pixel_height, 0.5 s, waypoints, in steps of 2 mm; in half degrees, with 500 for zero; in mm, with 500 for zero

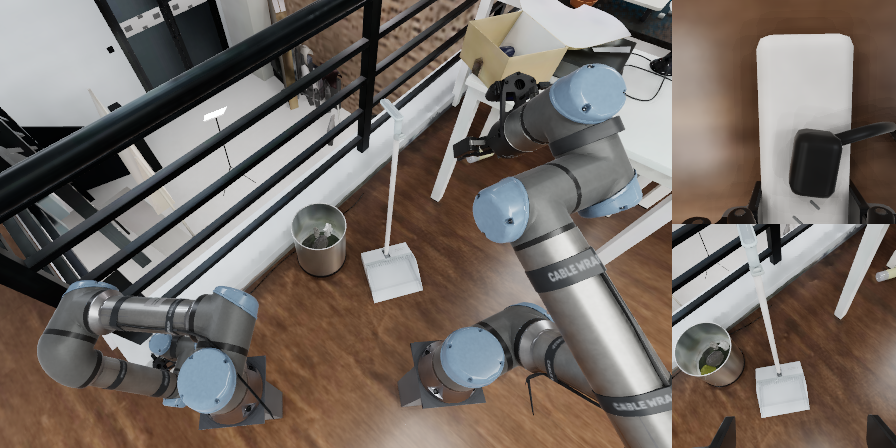R 302 555 520, -7 87 48, 99 2 10, 87. L -614 1509 274, 1 100 0, -69 0 73, 55. Camera 1529, -1 85 53, 100 1 0

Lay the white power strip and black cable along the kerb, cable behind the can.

R478155487500500500501 L194360008500500500459
